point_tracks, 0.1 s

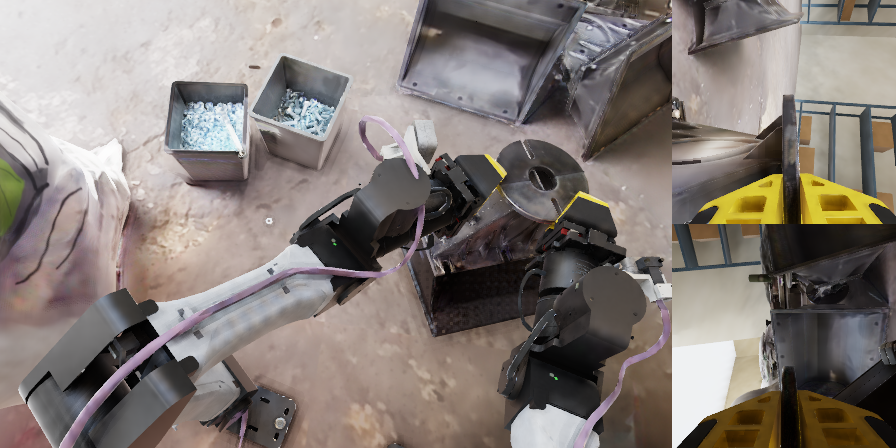R 294 -24 610, 35 -81 47, -11 47 88, 8. L 191 -58 615, 86 -39 32, 12 -47 -88, 8. Camera 785, 3 -37 -93
0: (567.5, 290.8, 0.553)
1: (587.3, 197.8, 0.598)
2: (574.8, 209.5, 0.623)
10: (413.3, 213.6, 0.576)
11: (498.7, 169.2, 0.603)
12: (489.7, 181.9, 0.627)

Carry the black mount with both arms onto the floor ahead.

0: (618.0, 285.5, 0.536)
1: (628.4, 183.2, 0.572)
2: (618.6, 191.1, 0.590)
10: (450.0, 216.9, 0.557)
11: (534.3, 160.8, 0.577)
12: (527.4, 169.3, 0.595)
